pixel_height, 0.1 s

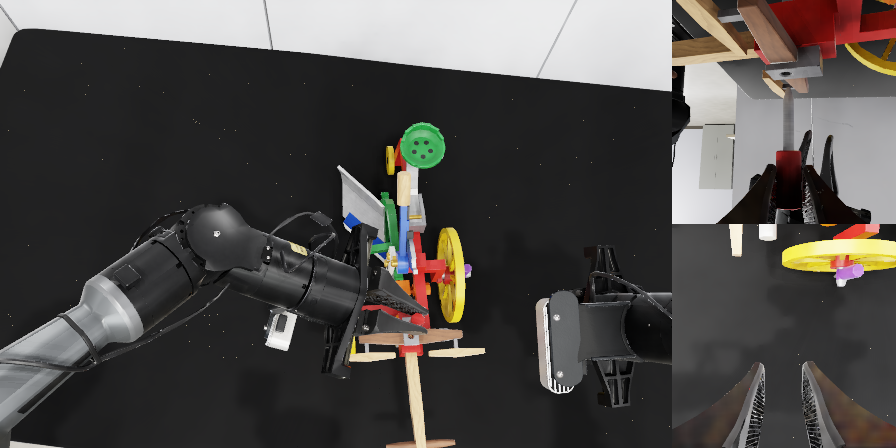R 228 635 139, -28 93 24, -5 -27 96, 19. L 73 607 133, 84 50 -18, 21 0 98, 12. Camera 800, 0 93 36, 100 0 0

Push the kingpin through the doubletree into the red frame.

R558322165500500500499 L411321191501499500488
